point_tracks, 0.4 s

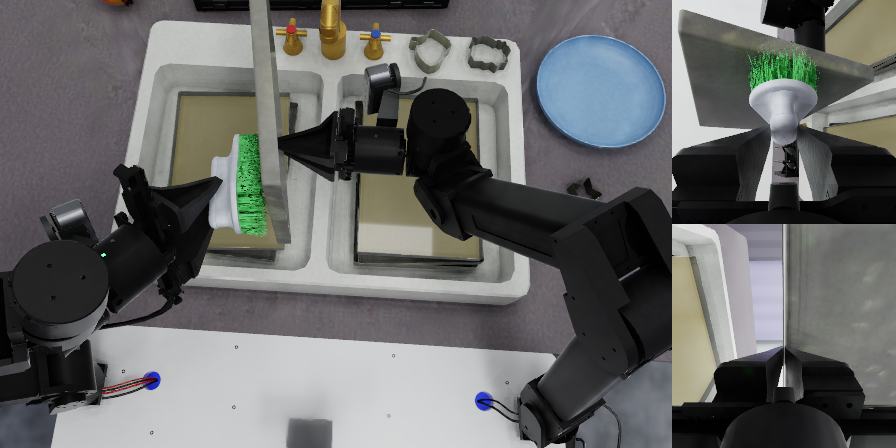R -64 -94 685, -100 -7 3, 0 -32 -95, 2. L -120 -29 565, 59 -59 55, -1 67 74, 23. Camera 816, 1 -31 -95
0: (382.9, 152.3, 0.682)
1: (283.5, 149.4, 0.696)
2: (281.8, 141.1, 0.675)
10: (116.5, 272.9, 0.500)
11: (217.1, 210.2, 0.581)
12: (210.5, 179.0, 0.549)

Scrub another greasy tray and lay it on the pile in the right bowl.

0: (383.0, 151.4, 0.682)
1: (283.7, 146.6, 0.696)
2: (282.2, 138.9, 0.677)
10: (120.4, 159.5, 0.527)
11: (216.0, 105.0, 0.597)
12: (212.8, 88.8, 0.582)
